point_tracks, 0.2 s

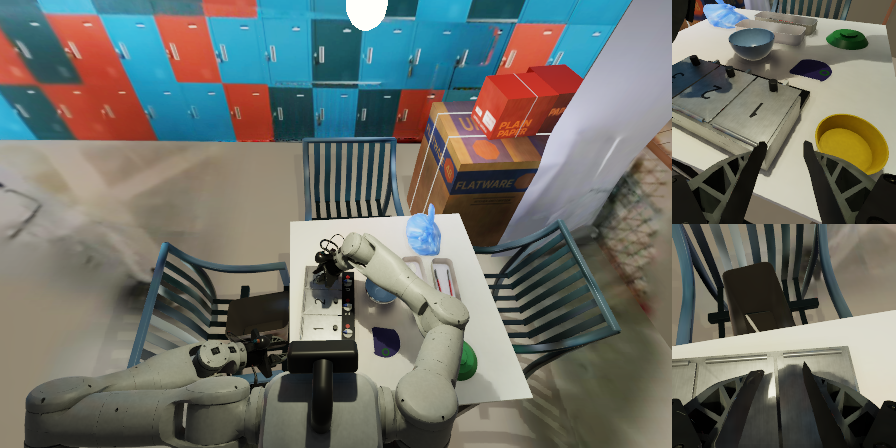R -76 191 1229, -59 45 67, 11 -78 62, 39. L -151 386 1069, 72 9 69, 44 71 -55, 35. Camera 1219, 2 -62 -78
0: (334.5, 264.7, 1.149)
1: (313.7, 284.1, 1.211)
2: (316.2, 269.9, 1.247)
10: (254.1, 353.2, 0.987)
11: (291.1, 354.9, 1.054)
12: (284.8, 338.9, 1.085)

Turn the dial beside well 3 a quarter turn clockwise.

0: (342.9, 261.1, 1.155)
1: (324.4, 281.8, 1.222)
2: (326.4, 267.5, 1.258)
10: (254.1, 353.2, 0.987)
11: (291.1, 355.0, 1.054)
12: (284.7, 338.8, 1.085)
